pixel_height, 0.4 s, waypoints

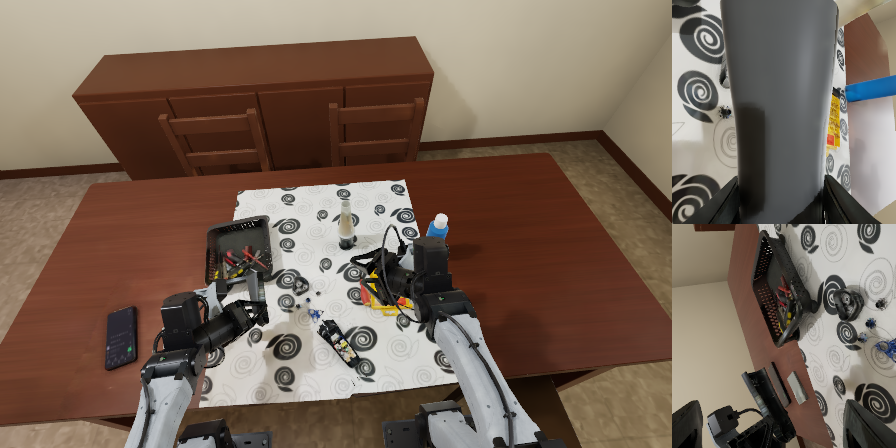R 38 646 377, -73 45 52, 34 89 -29, 68. L -204 711 316, 55 52 65, 63 -77 9, 39. Camera 876, -2 78 62, 100 3 0

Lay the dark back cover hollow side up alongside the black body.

R334280195462489536501 L289293189458498430495
